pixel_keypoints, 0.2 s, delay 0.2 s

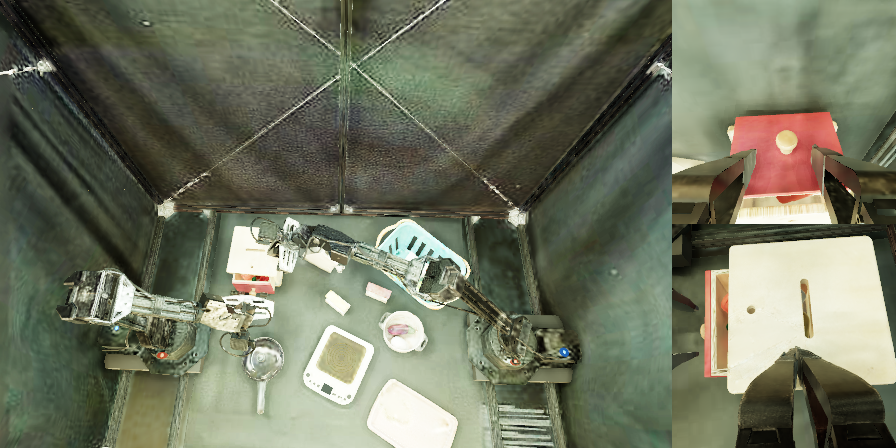R -189 82 1198, -70 25 67, 9 -90 43, 0. L -243 206 1206, -3 -9 100, -100 -8 -4, 46. Camera 1259, 0 -43 -90

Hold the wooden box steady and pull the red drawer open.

R462533515435551515436541515 L410622515408603514427605514
